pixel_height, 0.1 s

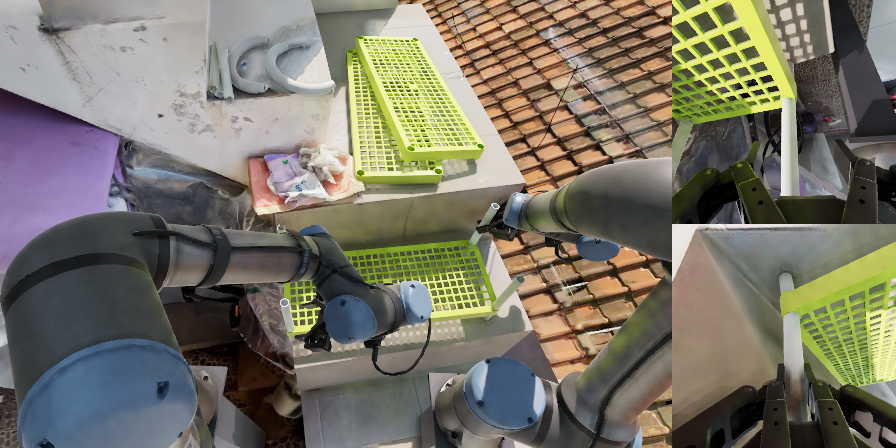R 391 868 594, -69 70 20, -35 -8 -93, 19. L -76 855 323, -70 70 15, -18 2 -98, 70. Camera 1019, 0 82 57, 100 0 0

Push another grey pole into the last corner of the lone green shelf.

R483227150502500499481 L303322164500500500501
